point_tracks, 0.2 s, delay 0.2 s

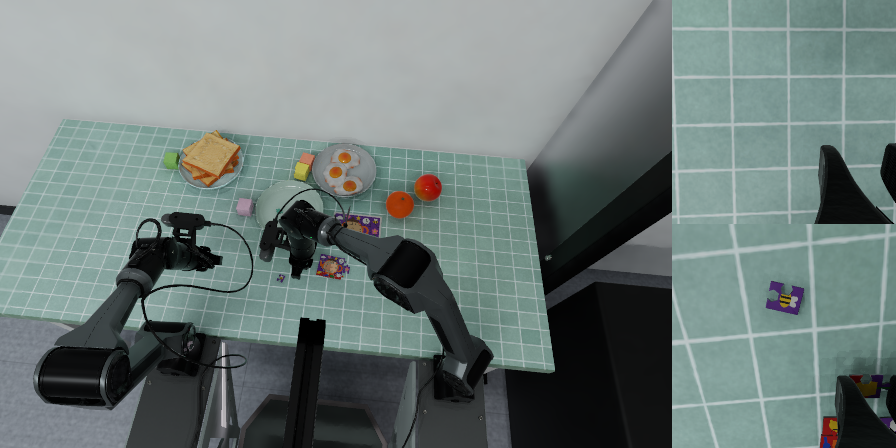R -79 91 1024, -1 47 88, 19 -87 46, 23. L -320 81 965, 2 14 99, 99 10 -3, 28. Camera 979, 2 -46 -89
0: (301.0, 239.6, 0.918)
1: (302.1, 268.5, 1.014)
2: (306.1, 252.8, 1.034)
10: (179.5, 255.2, 0.846)
11: (209.6, 259.6, 0.964)
12: (189.7, 257.5, 0.966)

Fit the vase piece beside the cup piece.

0: (300.0, 236.7, 0.909)
1: (300.8, 265.5, 1.006)
2: (304.7, 250.3, 1.025)
10: (179.6, 255.2, 0.846)
11: (209.8, 259.6, 0.964)
12: (189.6, 257.5, 0.965)
